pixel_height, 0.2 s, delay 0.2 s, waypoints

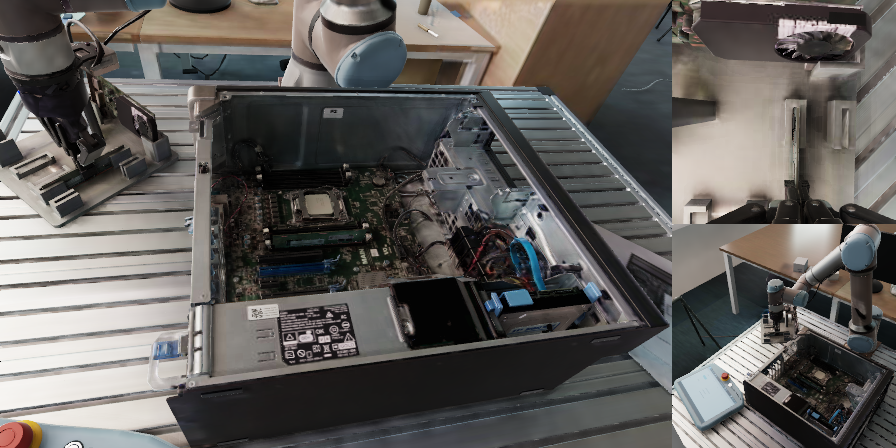R -325 461 479, 0 100 0, 81 0 -58, 2. Camera 493, 10 75 66, 99 -13 0

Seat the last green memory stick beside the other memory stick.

R081155056500501500498
